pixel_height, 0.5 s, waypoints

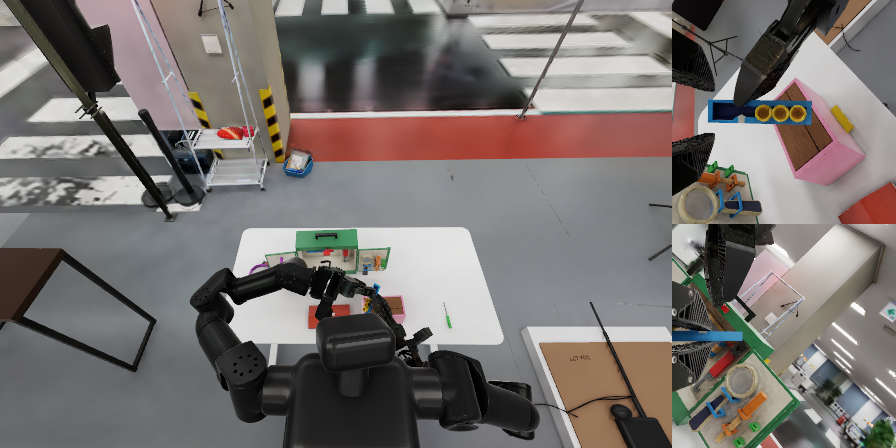R 126 1038 465, -32 -7 94, 65 70 28, 9. L 99 998 484, 65 71 27, -67 36 65, 41. Camera 1263, -2 79 62, 100 2 0

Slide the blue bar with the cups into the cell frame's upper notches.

R369293218513500472491 L352286265503499504501
